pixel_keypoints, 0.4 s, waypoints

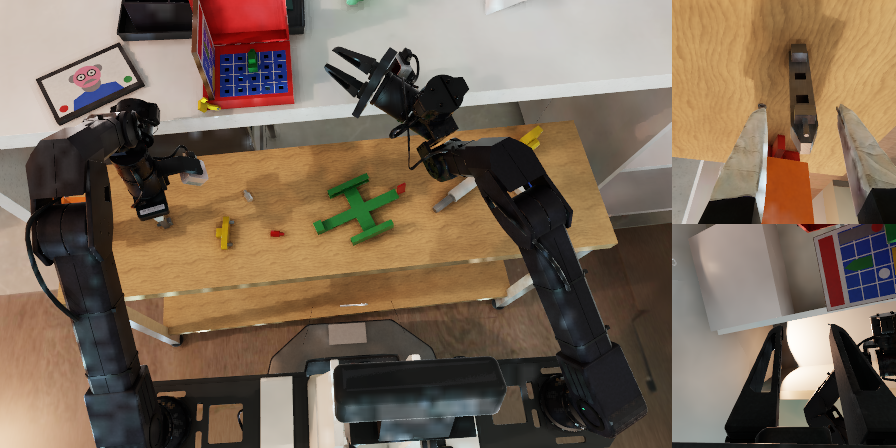R 1 -264 757, -85 -52 -5, -39 56 73, 31. L -343 -34 894, -12 40 91, 36 87 -34, 41. Camera 705, 0 -38 -93

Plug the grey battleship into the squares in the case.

R563316500508235498493278502 L309441532328503529321467527
